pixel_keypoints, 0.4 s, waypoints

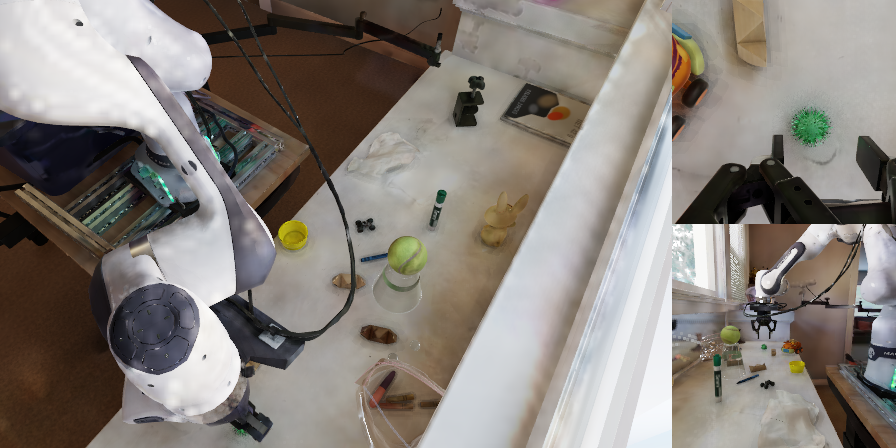R -142 275 624, 0 57 82, 82 47 -33, 58. Camera 745, 0 -57 -82

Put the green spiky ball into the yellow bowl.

R393769576389771563429820564
